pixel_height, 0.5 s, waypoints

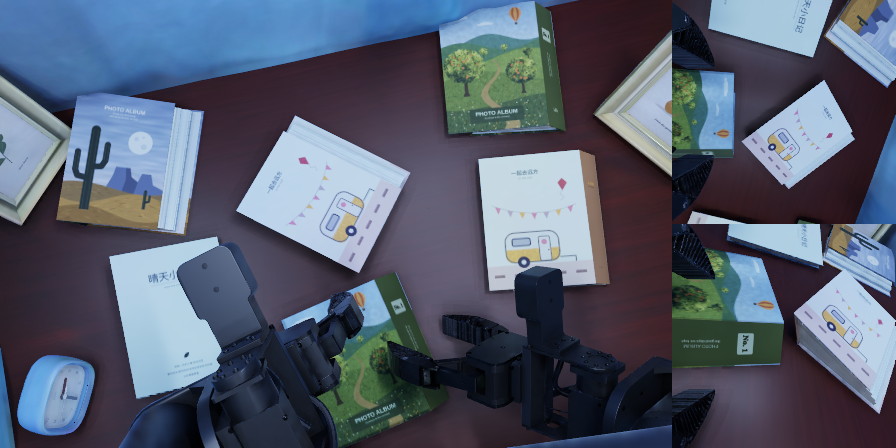R 99 912 27, -66 69 29, 75 57 34, 95. L -34 763 37, 7 93 35, 89 -22 41, 78. Camera 950, 0 98 18, 100 0 0

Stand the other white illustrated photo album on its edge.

R410339023520500458499 L292278167518474497490
